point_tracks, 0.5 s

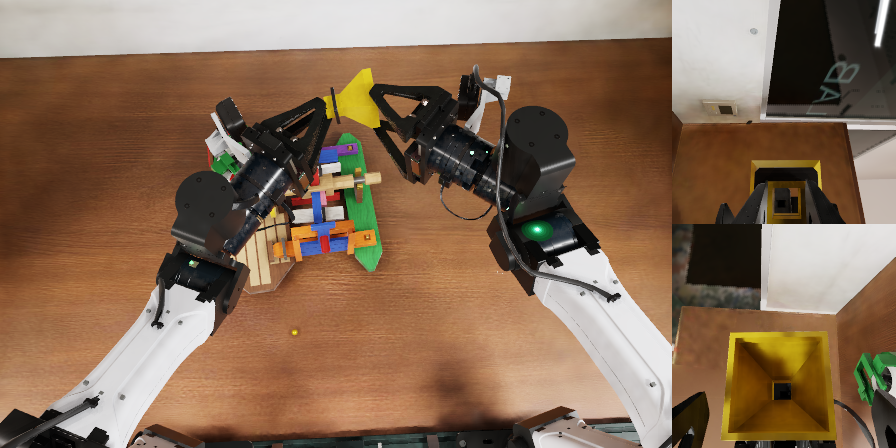R 53 -131 654, -80 -52 30, 13 34 93, 76. L -21 -132 660, 59 -78 19, -13 -33 -93, 18. Camera 914, 0 -37 -93
0: (470.5, 161.3, 0.618)
1: (378.4, 88.9, 0.610)
2: (383.3, 132.3, 0.699)
10: (255.8, 190.5, 0.637)
11: (315.7, 103.6, 0.643)
12: (320.9, 120.3, 0.678)

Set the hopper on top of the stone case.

0: (467.7, 158.5, 0.616)
1: (376.1, 84.8, 0.607)
2: (380.7, 128.5, 0.697)
10: (256.0, 190.5, 0.638)
11: (317.1, 107.8, 0.652)
12: (319.8, 116.6, 0.670)
